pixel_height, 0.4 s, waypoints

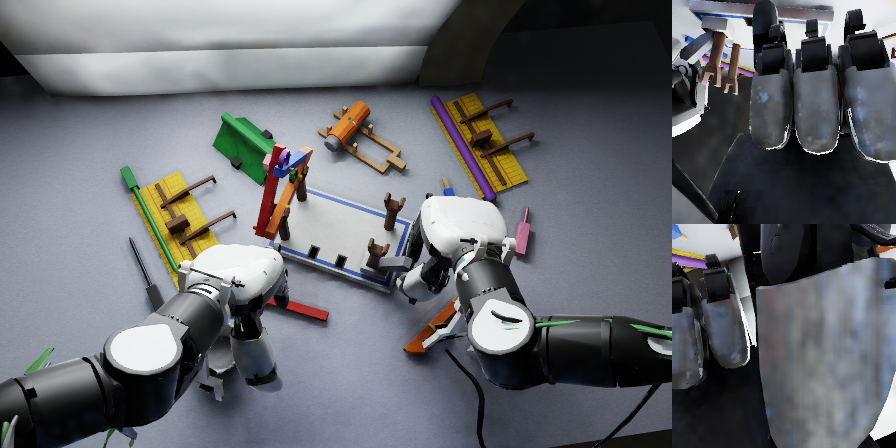R 93 685 233, -55 83 5, -26 -11 -96, 19, tips 23 95 79, 27 54 85, 23 74 8, 40 72 -2, 58 70 -13. L -72 664 141, 65 72 -25, 1 31 95, 90, tips 31 -132 70, 34 -18 82, 15 -76 6, 30 -74 -6, 46 -72 -18. Camera 744, 0 92 40, 100 0 0

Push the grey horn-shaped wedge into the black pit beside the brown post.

R425268094505490489505t500500500i500501500 L274337080500500500506t500501500i500499500
